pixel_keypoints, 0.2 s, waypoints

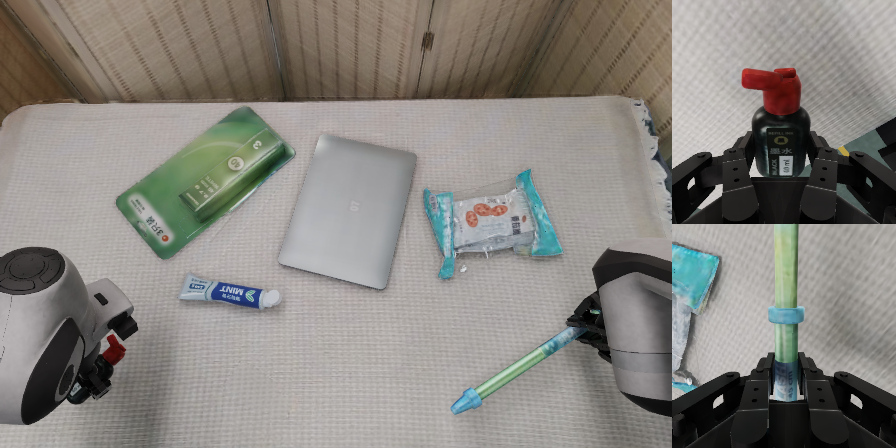R 397 169 766, -14 13 98, 49 87 -5, 19. L -397 242 756, -22 60 77, 73 62 -27, 45. Camera 863, -3 -41 -91

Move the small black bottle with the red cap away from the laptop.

R796667550740650542746666543 L249685554268739552259723538
